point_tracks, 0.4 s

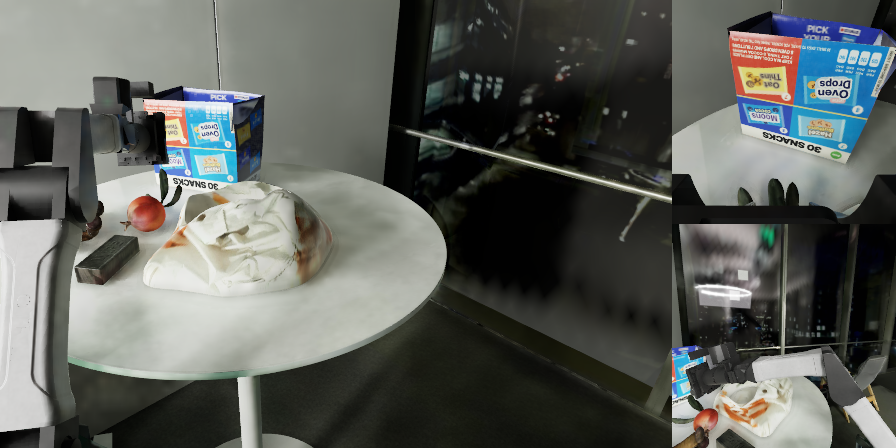R -380 -130 948, -2 -14 99, 100 -4 2, 46. Camera 442, 5 -90 -43
0: (130.7, 161.8, 0.830)
1: (139.3, 162.4, 0.948)
2: (170.9, 161.2, 0.949)

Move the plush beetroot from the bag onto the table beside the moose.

0: (120.7, 150.9, 0.800)
1: (130.9, 151.7, 0.918)
2: (163.6, 150.4, 0.919)
